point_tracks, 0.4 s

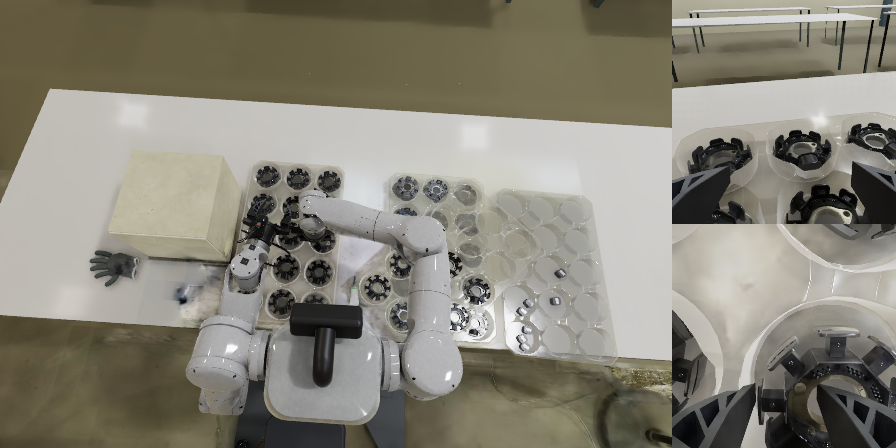R -69 59 1228, -1 35 94, 100 0 2, 37. L -195 -61 1168, 22 -77 60, 97 23 -6, 80. Camera 1201, 2 -35 -94
0: (314.3, 229.3, 1.116)
1: (307.4, 241.2, 1.227)
2: (324.1, 241.1, 1.228)
10: (263.3, 234.3, 1.097)
11: (290.8, 208.8, 1.165)
12: (261.3, 201.7, 1.171)

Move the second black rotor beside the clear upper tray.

0: (314.7, 230.0, 1.123)
1: (311.2, 241.8, 1.235)
2: (320.6, 241.8, 1.235)
